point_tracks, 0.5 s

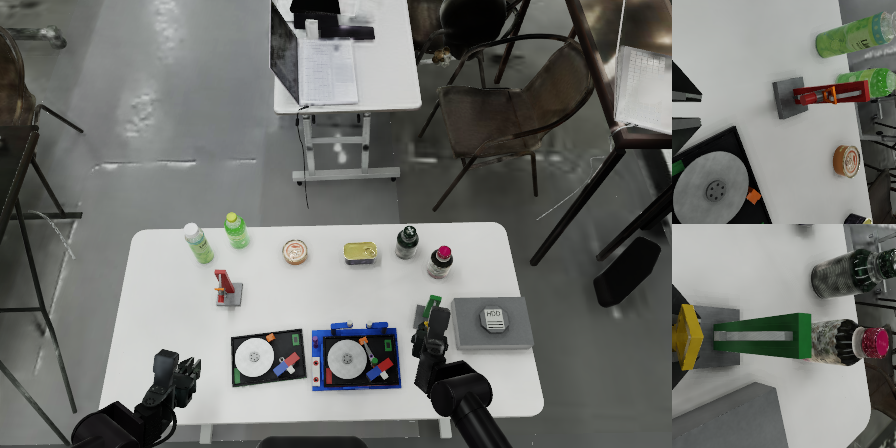R 251 283 1379, 17 -25 95, 97 20 -12, 16. L -356 354 1279, 19 -29 94, 97 22 -13, 12. Camera 1437, 0 -49 -87
0: (429.2, 350.5, 1.264)
1: (422.4, 327.4, 1.381)
2: (435.6, 330.4, 1.377)
10: (169.5, 394.8, 1.166)
11: (199.4, 367.5, 1.277)
12: (187.5, 364.2, 1.281)

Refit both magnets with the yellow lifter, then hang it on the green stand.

0: (430.0, 343.5, 1.274)
1: (426.0, 321.9, 1.390)
2: (433.3, 323.5, 1.387)
10: (169.5, 394.9, 1.166)
11: (199.6, 367.6, 1.276)
12: (187.3, 364.2, 1.281)
